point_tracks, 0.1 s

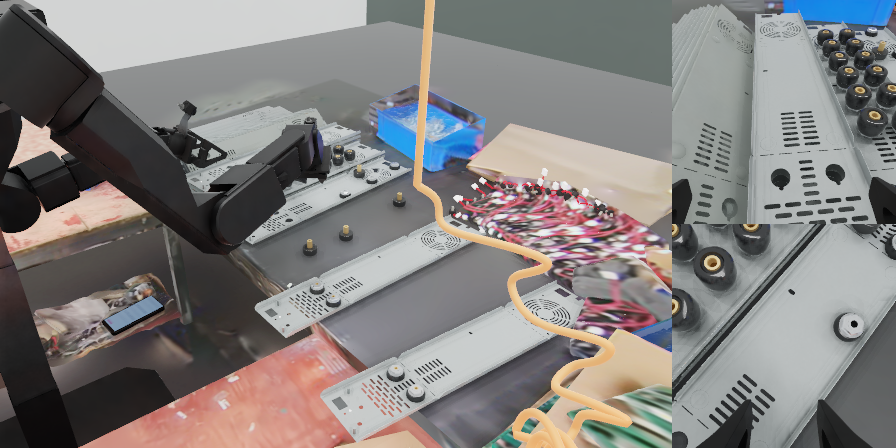R -52 -106 1370, 12 43 89, 99 1 -14, 37. L -310 -189 1466, 72 3 69, 63 38 -67, 99. Camera 687, -1 -86 -50
0: (304.9, 151.1, 1.263)
1: (301.8, 178.9, 1.374)
2: (325.5, 178.8, 1.366)
10: (168.3, 143.1, 1.383)
11: (224.3, 156.1, 1.426)
12: (201.1, 142.1, 1.506)

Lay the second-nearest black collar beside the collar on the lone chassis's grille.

0: (312.6, 151.4, 1.279)
1: (315.2, 176.3, 1.393)
2: (337.0, 179.6, 1.375)
10: (167.9, 144.0, 1.383)
11: (223.9, 157.1, 1.426)
12: (200.7, 142.9, 1.506)
